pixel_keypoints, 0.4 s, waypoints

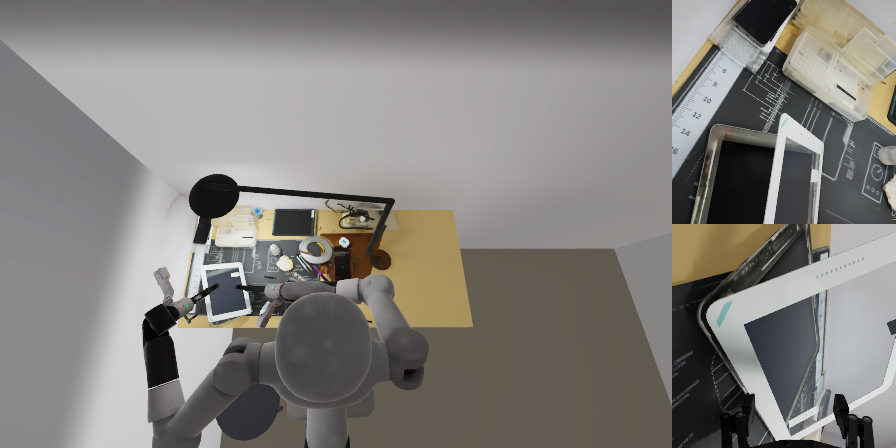R -402 284 1234, -90 6 42, -42 -37 -83, 69. L -509 269 1143, 17 -14 97, 80 -55 -22, 65. Camera 1312, 1 -35 -94

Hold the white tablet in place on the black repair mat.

R430598501416599501402593501 L354618489381593485373601486
